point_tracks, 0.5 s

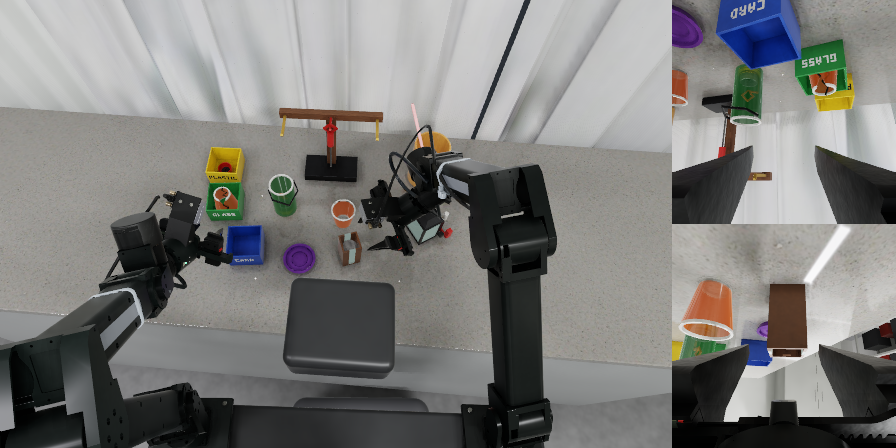R 69 21 918, -68 47 56, 26 87 -42, 66. L -244 11 817, 24 -37 90, -95 -28 14, 47. Camera 920, 0 -45 -89
0: (411.9, 206.1, 0.851)
1: (362.4, 216.7, 0.936)
2: (374.1, 252.1, 0.899)
10: (171.3, 257.5, 0.709)
11: (192.0, 225.1, 0.822)
12: (224.1, 235.0, 0.813)

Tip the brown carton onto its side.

0: (411.7, 208.2, 0.853)
1: (362.4, 219.8, 0.937)
2: (374.2, 254.6, 0.899)
10: (171.4, 257.5, 0.709)
11: (191.9, 225.0, 0.822)
12: (224.5, 235.1, 0.813)
